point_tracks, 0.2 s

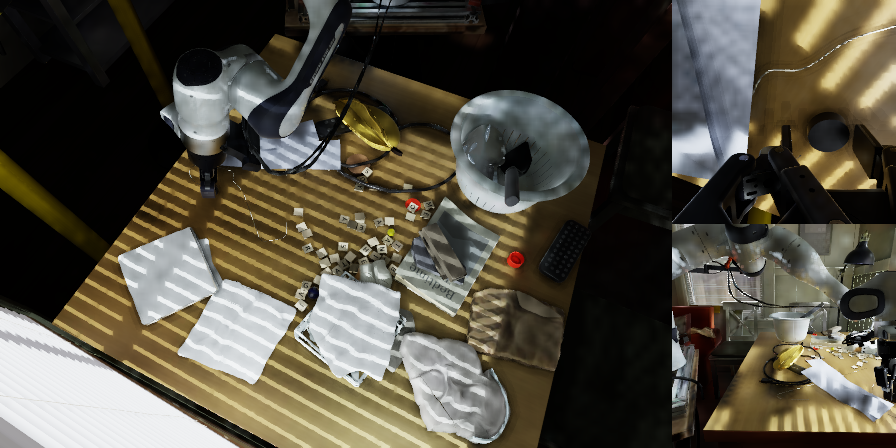R -278 -88 955, -20 44 87, 10 90 -43, 50. Camera 834, 0 -45 -89
0: (207.4, 152.6, 0.850)
1: (211.1, 171.0, 0.970)
2: (210.3, 198.1, 0.940)

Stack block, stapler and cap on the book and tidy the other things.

0: (206.9, 154.4, 0.854)
1: (210.3, 173.7, 0.974)
2: (209.2, 200.4, 0.942)
